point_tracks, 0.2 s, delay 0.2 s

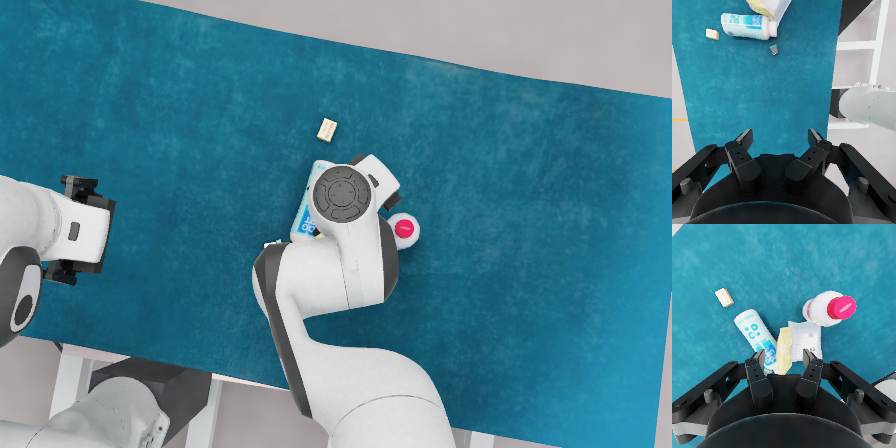R 9 -5 1053, 1 9 100, 67 74 -7, 60. L -353 13 896, 1 8 100, -18 98 -8, 85. Camera 1198, 0 -9 -100
0: (341.5, 213.4, 0.934)
1: (325.6, 203.5, 1.056)
2: (357.1, 238.5, 1.050)
10: (51.4, 226.5, 0.776)
11: (82.4, 268.8, 0.892)
12: (97.9, 197.1, 0.900)

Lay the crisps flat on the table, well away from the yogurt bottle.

0: (340.1, 217.8, 0.982)
1: (324.8, 208.0, 1.105)
2: (355.5, 241.1, 1.099)
